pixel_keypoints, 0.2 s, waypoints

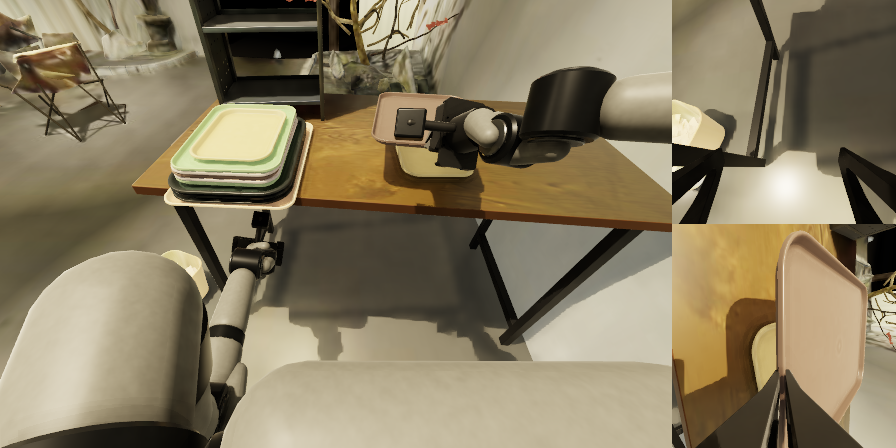R 175 -147 505, -20 -10 97, 11 -99 -8, 4. L -224 72 812, -14 -5 99, 98 14 15, 89. Base. Camera 375, 1 -70 -71

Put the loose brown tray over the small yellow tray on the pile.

R562344499534378498536362499 B500500500
